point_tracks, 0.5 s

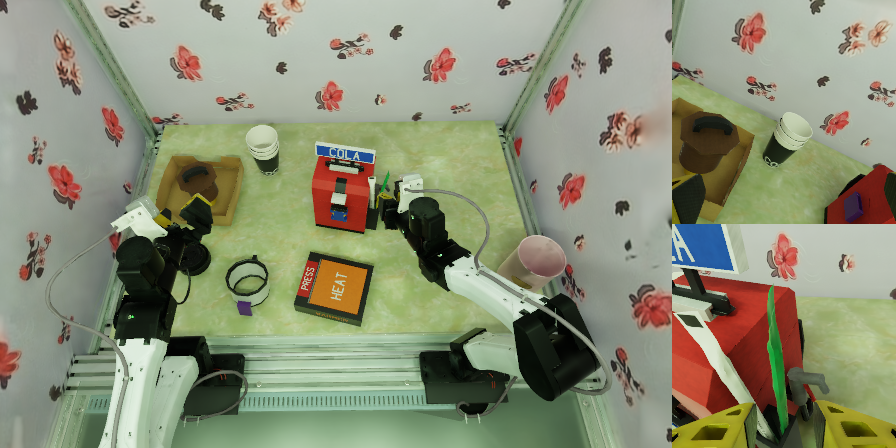R 128 -68 936, -32 -62 71, 95 -21 24, 28. L -312 -36 803, 3 -81 59, 85 -30 -44, 93. Camera 985, -1 -49 -87
0: (413.2, 227.0, 0.851)
1: (380.7, 197.1, 0.931)
2: (399.1, 193.3, 0.942)
10: (165.6, 256.6, 0.732)
11: (201.7, 197.1, 0.778)
12: (164.2, 214.6, 0.828)

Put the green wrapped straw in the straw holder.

0: (408.4, 219.5, 0.866)
1: (376.5, 189.7, 0.943)
2: (394.2, 186.0, 0.955)
10: (165.6, 256.6, 0.732)
11: (201.7, 197.0, 0.778)
12: (164.1, 214.6, 0.828)
